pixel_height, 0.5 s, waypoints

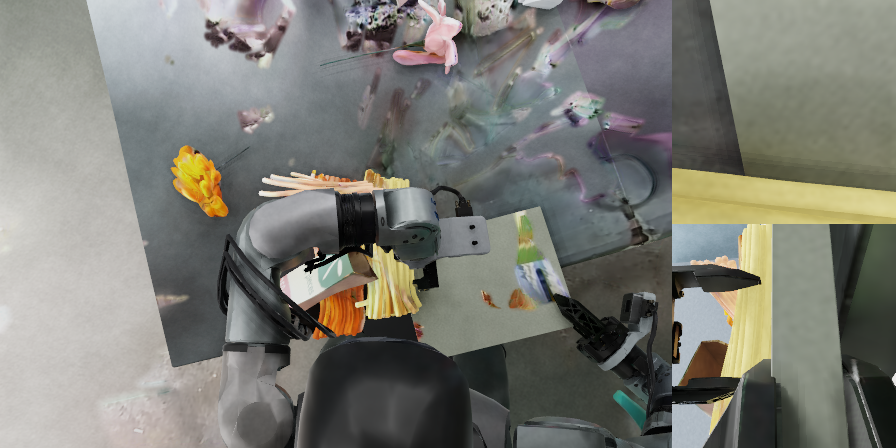R 217 829 -28, -73 8 68, 1 99 -10, 13. L 22 807 41, 7 99 -8, 12 -9 -99, 82. Camera 849, -12 99 10, 99 12 0

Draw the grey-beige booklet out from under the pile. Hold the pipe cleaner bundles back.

R581296024499512497487 L418252043500500501500
